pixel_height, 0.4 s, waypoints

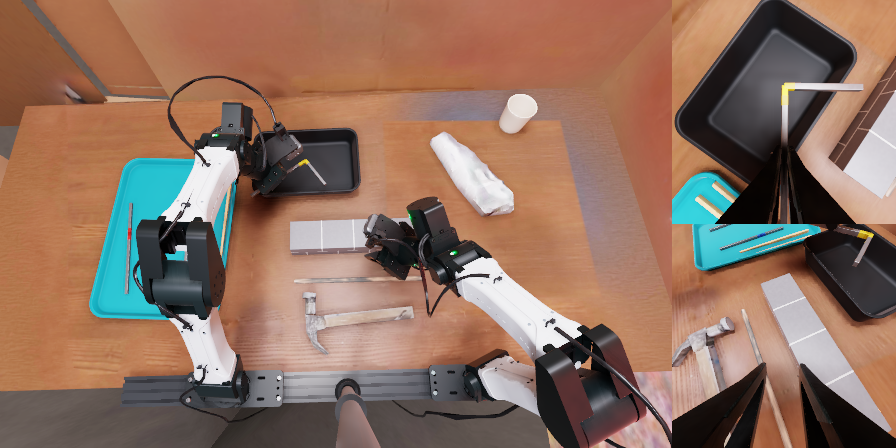R 69 803 243, -63 73 25, 41 4 91, 34. L -140 807 428, 37 89 27, 60 -1 -80, 7. Camera 913, -1 94 35, 100 1 0

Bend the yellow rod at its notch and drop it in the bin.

R398261114504462500501 L297159070499510499493
